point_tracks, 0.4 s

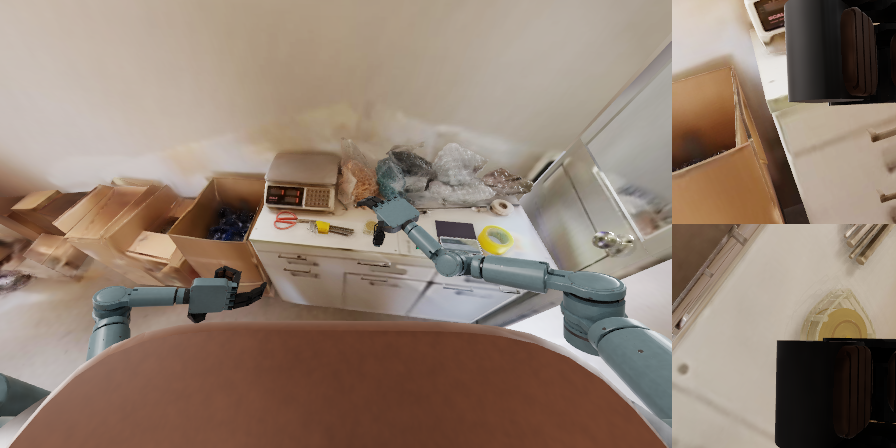R 144 15 778, -5 65 76, 6 76 -64, 144, tips -79 -43 124, -125 -204 92, -100 -217 87, -14 -82 62, 5 -92 53. L -363 201 736, -33 -37 87, 94 -18 28, 146, tips -81 47 121, -118 210 87, -92 223 82, -12 82 61, 8 92 53. Base. Camera 741, 0 -64 -77
0: (383.6, 204.3, 0.686)
1: (372.5, 211.6, 0.830)
2: (380.6, 247.4, 0.725)
3: (-0.079, -0.043, 0.124)
4: (-0.125, -0.204, 0.092)
5: (-0.100, -0.217, 0.087)
6: (-0.014, -0.082, 0.062)
7: (0.005, -0.092, 0.053)
10: (224.6, 308.4, 0.632)
11: (254.6, 277.3, 0.759)
12: (201.5, 289.7, 0.713)
13: (-0.081, 0.047, 0.121)
14: (-0.118, 0.210, 0.087)
15: (-0.092, 0.223, 0.082)
16: (-0.012, 0.082, 0.061)
17: (0.008, 0.092, 0.053)
base: (0.000, 0.000, 0.000)

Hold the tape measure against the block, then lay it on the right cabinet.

0: (383.6, 204.3, 0.686)
1: (372.4, 211.6, 0.831)
2: (380.6, 247.5, 0.725)
4: (-0.125, -0.204, 0.091)
5: (-0.101, -0.217, 0.086)
10: (224.6, 308.5, 0.632)
11: (254.5, 277.4, 0.759)
12: (201.5, 289.7, 0.713)
base: (0.013, -0.015, 0.029)
